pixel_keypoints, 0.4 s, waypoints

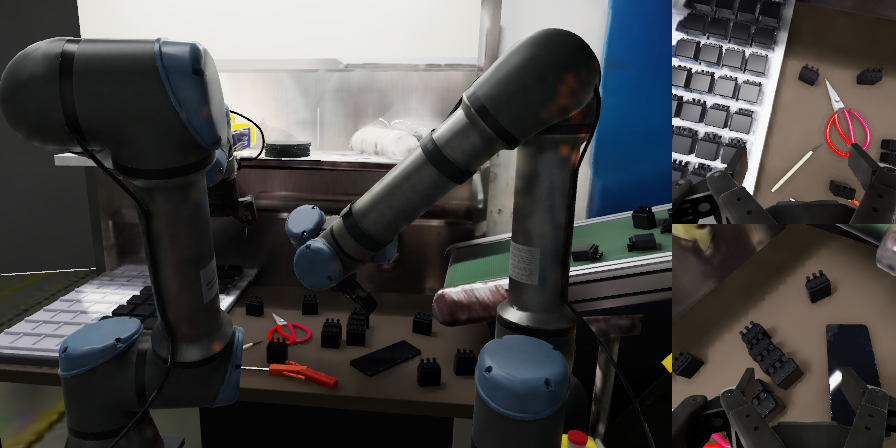R 50 171 1170, 35 55 76, 65 44 -62, 78. L -253 30 1200, -3 80 60, 99 -3 10, 87. Camera 572, 0 -97 -23

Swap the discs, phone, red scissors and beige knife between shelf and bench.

R506634491520660485553687465 L385453500415516501365520500
